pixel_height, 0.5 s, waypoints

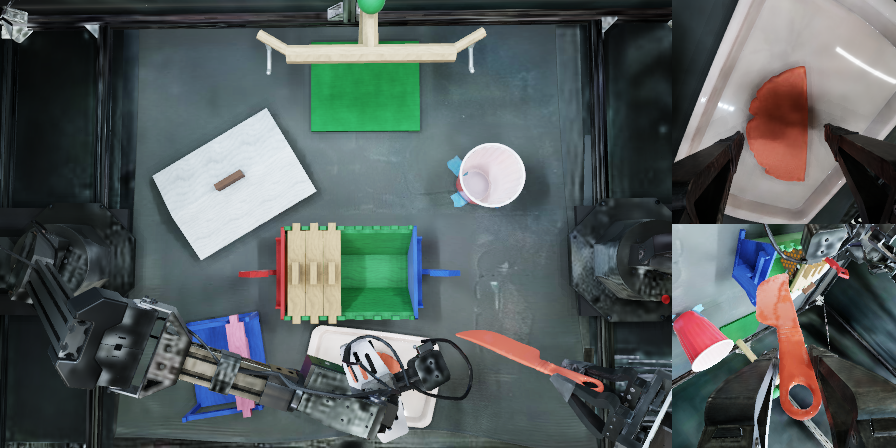R 265 651 -143, -74 57 37, -68 -64 -37, 21. L 37 875 -192, 9 100 1, 42 -3 -91, 63. Camera 900, -2 100 7, 100 2 0

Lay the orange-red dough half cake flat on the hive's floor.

R565375249500500500479 L367370009501501504501
